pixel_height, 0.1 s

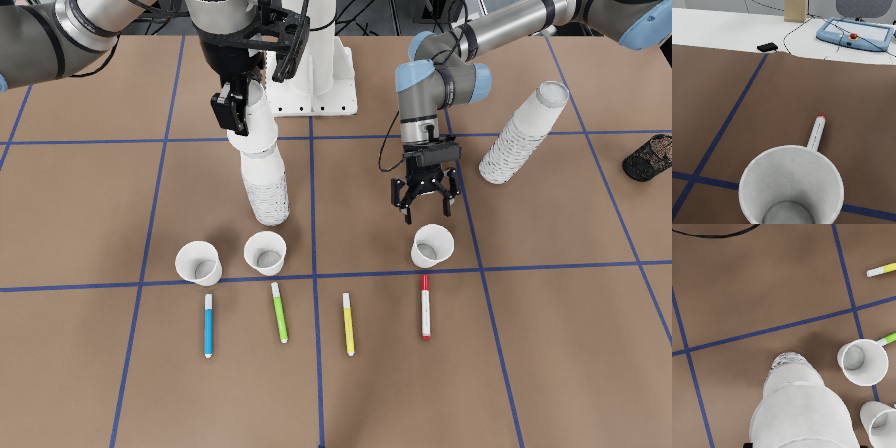R -119 468 403, 0 100 1, -21 1 -98, 72. L 236 718 338, 19 64 -75, -97 2 -23, 87. Camera 825, 4 91 41, 100 -5 0

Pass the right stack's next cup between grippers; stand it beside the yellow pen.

R249113359500500499499 L428220107500500500501
